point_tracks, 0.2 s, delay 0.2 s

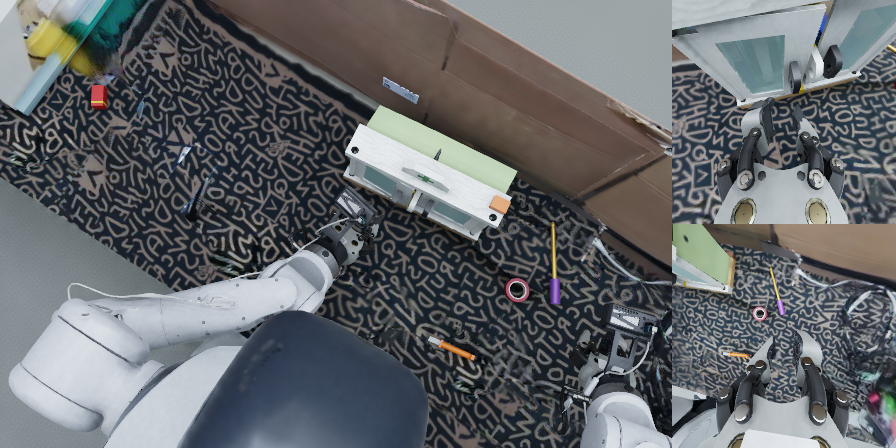R 418 186 1038, 18 -45 88, 96 29 -4, 23. L 65 -17 1196, 58 -55 60, 75 65 -12, 23. Camera 1272, 0 -17 -99
0: (610.0, 389.4, 0.933)
1: (582.3, 335.4, 1.039)
2: (608.4, 343.4, 1.037)
10: (333.1, 251.9, 1.123)
11: (379.5, 222.5, 1.193)
12: (362.1, 207.4, 1.198)

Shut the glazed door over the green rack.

0: (609.9, 389.4, 0.933)
1: (581.9, 335.3, 1.039)
2: (608.6, 343.5, 1.038)
10: (339.5, 245.4, 1.124)
11: (385.7, 216.6, 1.193)
12: (367.9, 201.2, 1.199)
